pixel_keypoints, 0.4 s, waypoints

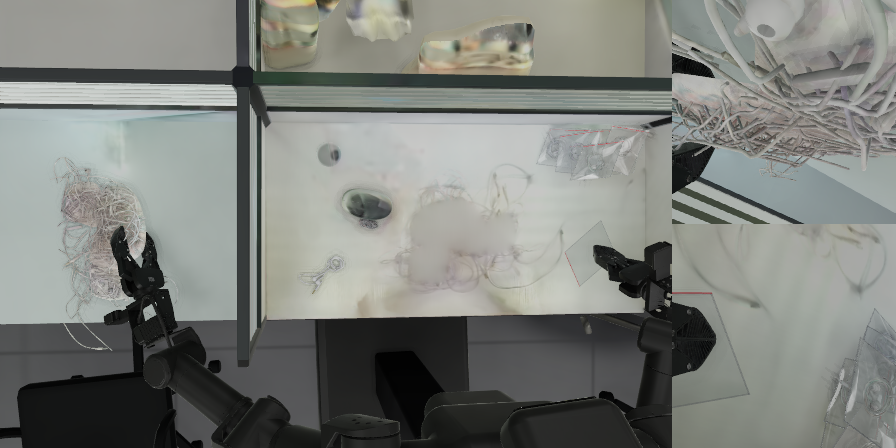R 670 67 1150, -22 -44 87, 93 -35 6, 0. L -493 19 1084, -37 -87 32, -46 -12 -88, 55. Camera 1162, 6 2 -100

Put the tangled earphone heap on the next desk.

R800577500759541500766537500 L319583502292512502322518505
